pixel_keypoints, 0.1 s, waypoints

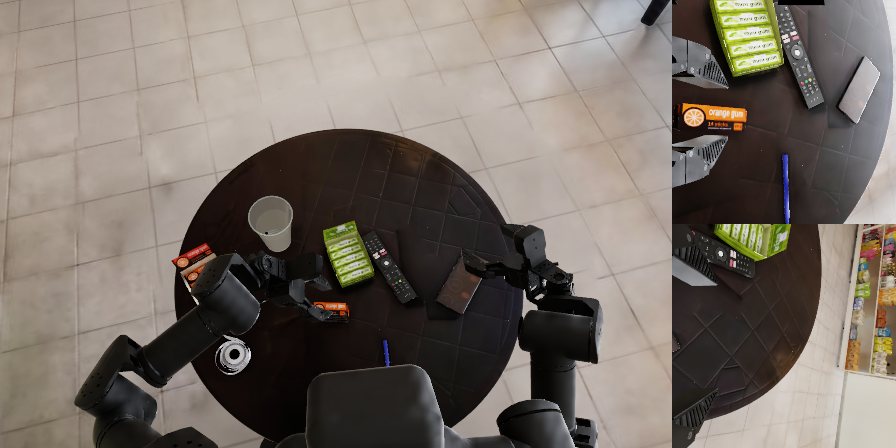R 330 32 1129, -39 -37 84, 85 -49 18, 105. L -24 181 1156, 55 34 76, 4 90 -43, 55. Camera 1210, -2 -44 -90

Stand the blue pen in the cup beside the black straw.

R675562504618566500646513501 L431595513474621513461566514
